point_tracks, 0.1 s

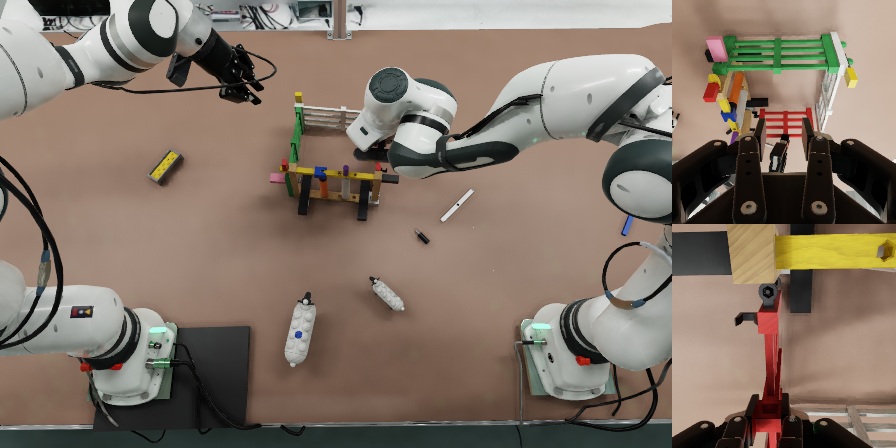R 119 -219 1068, 7 9 99, -99 -8 8, 22. L -184 -303 931, 52 35 78, 12 -93 34, 36. Camera 1055, 0 -34 -94
0: (382.8, 126.9, 0.949)
1: (388.6, 142.4, 1.067)
2: (372.8, 141.4, 1.070)
10: (218.3, 59.0, 0.837)
11: (258.9, 83.9, 0.941)
12: (254.5, 103.6, 0.922)

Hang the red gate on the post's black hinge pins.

0: (382.6, 127.9, 0.954)
1: (384.2, 142.9, 1.073)
2: (376.7, 142.4, 1.074)
10: (218.3, 58.9, 0.837)
11: (259.0, 83.8, 0.941)
12: (254.6, 103.5, 0.922)
